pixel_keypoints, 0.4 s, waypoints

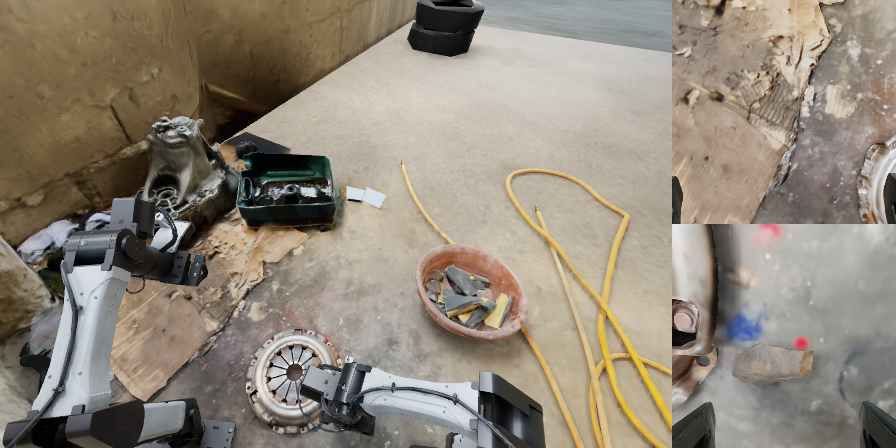R 27 461 702, -2 69 72, 98 17 -14, 72. L -353 106 679, 2 28 96, 99 11 -5, 98. Camera 882, 3 -68 -73

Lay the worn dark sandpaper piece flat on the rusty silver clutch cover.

R510777534492786531522801530
